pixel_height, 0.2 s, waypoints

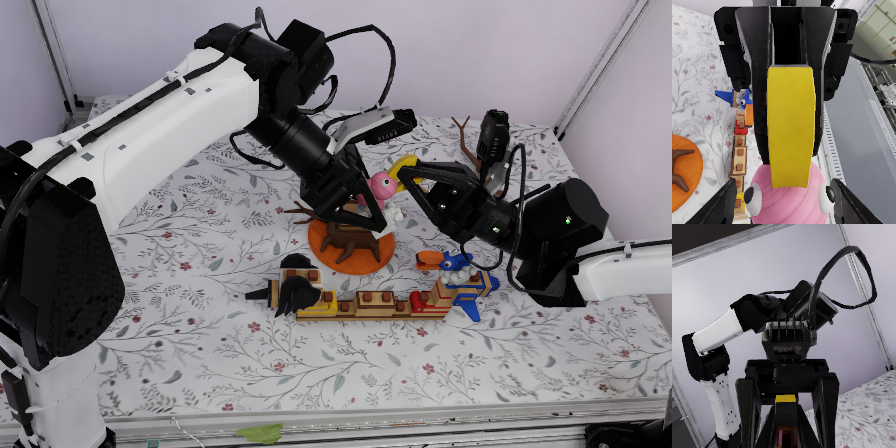R 141 368 390, -93 -35 14, 0 38 93, 12. L 110 418 372, 80 55 -23, -1 -38 -93, 66. Camera 699, 12 77 63, 99 -15 0

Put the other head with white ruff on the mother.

R407172331500500500488 L377211280500498500499
